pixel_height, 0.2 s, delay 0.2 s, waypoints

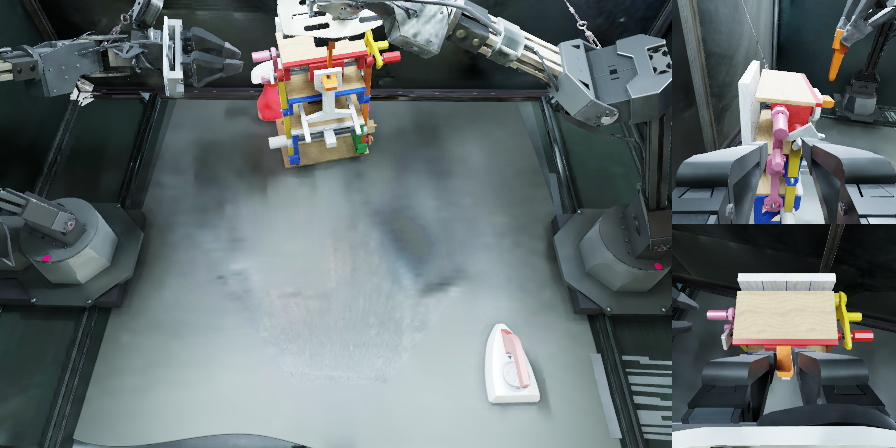R -12 458 607, -16 76 63, 97 2 22, 11. L -167 540 659, 98 15 16, 17 -6 -98, 26. Camera 810, -1 84 54, 100 1 0

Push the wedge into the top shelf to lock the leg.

R331036352500501501489 L236058270502500499501
